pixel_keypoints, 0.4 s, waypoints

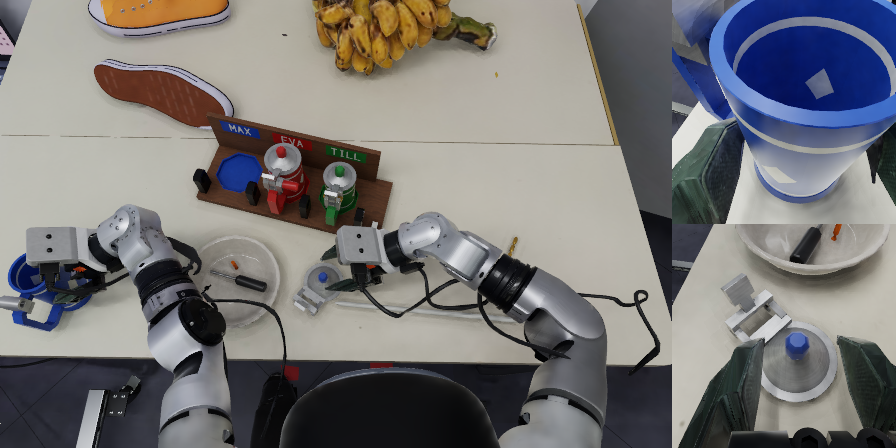R -10 74 654, -82 34 47, -15 -91 39, 43. L -421 84 642, -84 44 31, -31 -87 39, 62. Camera 678, 0 -39 -92

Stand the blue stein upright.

R556541514492609513486547516 L277534504222540511226632499
